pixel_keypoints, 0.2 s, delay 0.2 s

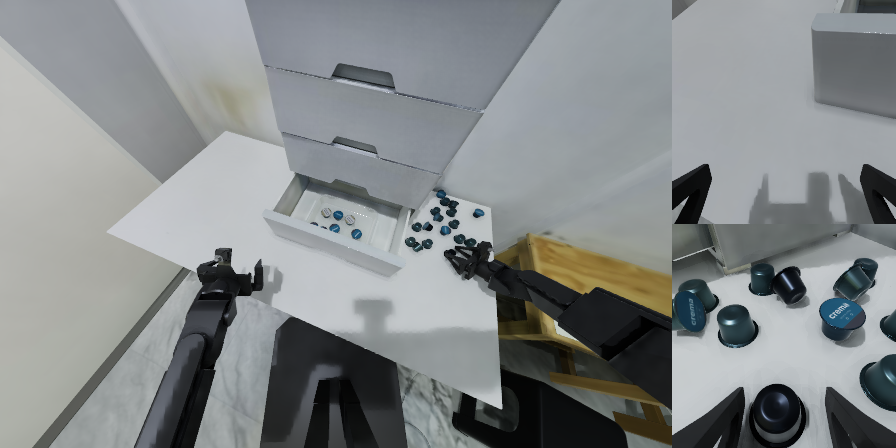R 431 104 691, -49 -41 77, 84 -46 29, 53. L -266 107 525, -11 -44 89, 98 8 16, 99. Base. Camera 655, 3 -51 -86

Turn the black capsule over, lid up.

R652572501611549505622537499 L387607500428558500383555500 B500500500
